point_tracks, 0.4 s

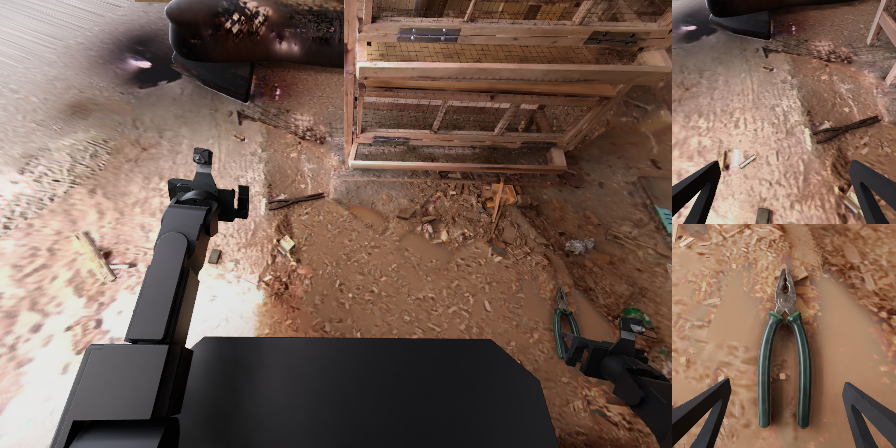R 559 265 673, 13 -17 98, 98 18 -9, 87. L -251 -76 639, -8 -44 89, 99 9 13, 99. Base. Camera 769, 1 -50 -87
0: (628.7, 377.4, 0.555)
1: (559.4, 336.5, 0.678)
2: (609.8, 347.0, 0.668)
10: (200.2, 211.0, 0.532)
11: (247.4, 191.4, 0.647)
12: (189.5, 185.5, 0.632)
base: (0.000, 0.000, 0.000)

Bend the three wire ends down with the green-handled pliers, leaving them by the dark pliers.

0: (628.4, 376.0, 0.557)
1: (559.3, 335.5, 0.679)
2: (609.4, 345.7, 0.669)
10: (200.2, 210.9, 0.532)
11: (247.4, 191.3, 0.647)
12: (189.5, 185.4, 0.632)
